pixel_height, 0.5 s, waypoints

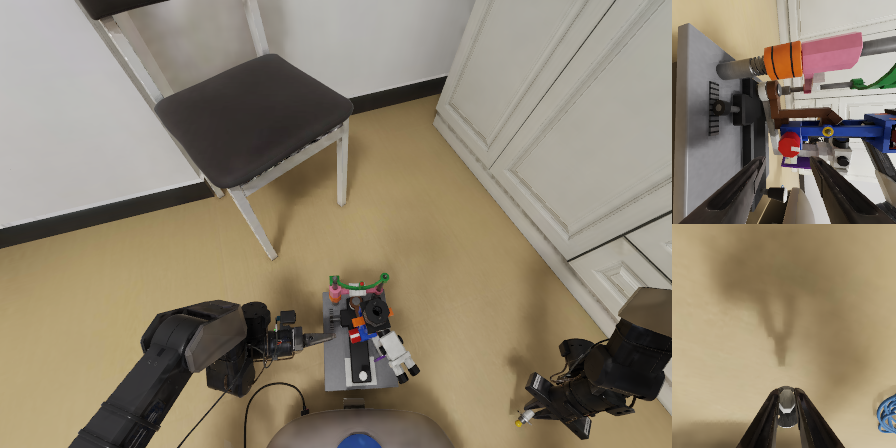R 469 751 -78, -20 94 -27, 65 -8 -75, 14. L -19 657 73, 97 19 12, 19 -98 0, 43. Camera 823, 0 86 51, 100 0 0

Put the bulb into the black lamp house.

R514366212540445511486 L329338166500500500501
